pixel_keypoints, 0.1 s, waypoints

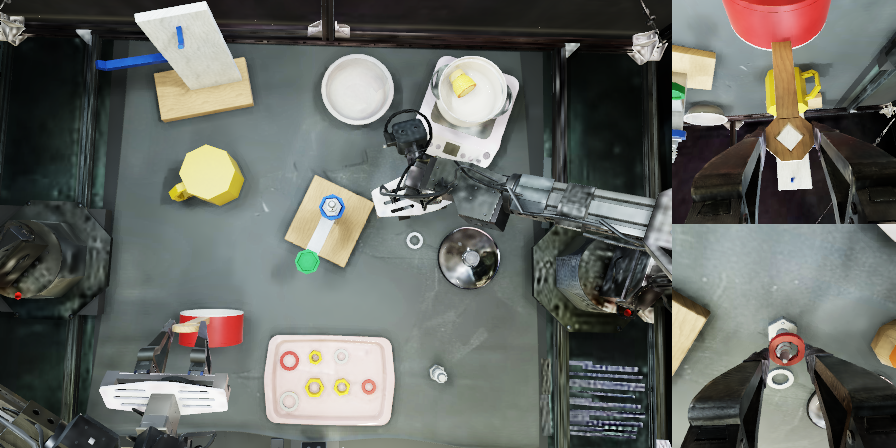R 136 -33 825, 1 9 100, 97 -25 1, 26. L -208 147 658, -1 -58 81, -100 -2 -2, 36. Camera 860, 1 -9 -100

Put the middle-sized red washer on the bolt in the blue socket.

R591451460570469466581465466 L327771500345656500359657499
